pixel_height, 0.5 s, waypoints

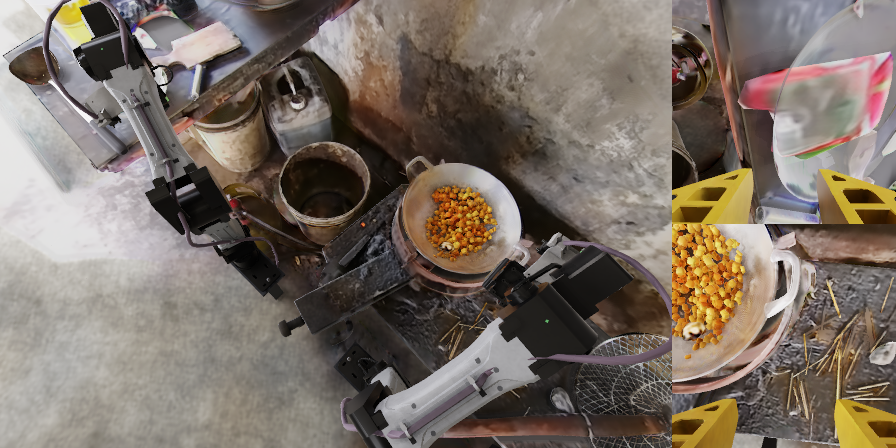R 313 596 122, 33 87 36, 75 -1 -66, 48. L -410 598 525, -37 85 37, -55 -52 65, 32. Camera 907, 0 93 37, 100 0 0

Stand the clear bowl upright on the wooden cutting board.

R518287311500500500501 L148104297503491498501
